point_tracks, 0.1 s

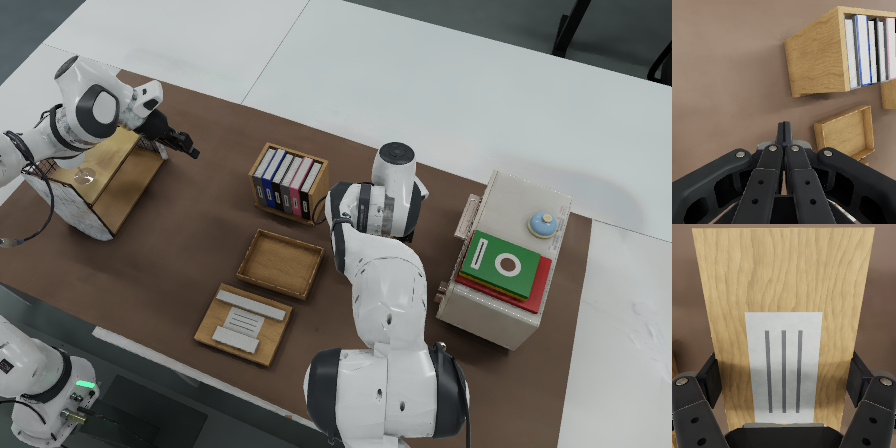R 116 42 1234, -1 51 86, 96 24 -13, 80. L -363 -180 1246, 54 41 73, 75 15 -64, 1. Camera 1189, 0 -50 -87
0: (386.6, 215.6, 1.131)
1: (362.7, 235.7, 1.240)
2: (401.2, 245.5, 1.227)
10: (155.9, 127.3, 1.159)
11: (196.4, 153.7, 1.240)
12: (191.8, 153.2, 1.253)

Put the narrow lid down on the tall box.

0: (387.3, 216.1, 1.130)
1: (371.3, 237.8, 1.238)
2: (394.6, 243.5, 1.230)
10: (155.9, 127.4, 1.158)
11: (196.5, 153.7, 1.239)
12: (191.8, 153.2, 1.253)
